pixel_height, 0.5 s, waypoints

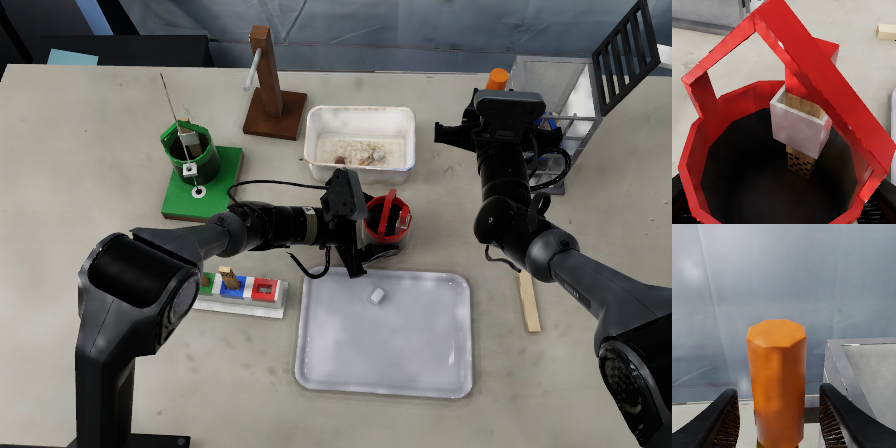R 202 638 506, 8 18 98, 100 -1 -8, 41. L 52 809 393, 84 50 22, 23 5 -97, 75. Camera 850, -2 90 44, 100 3 0

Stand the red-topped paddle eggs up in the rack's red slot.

R483137205476477489489 L383227041500500500475
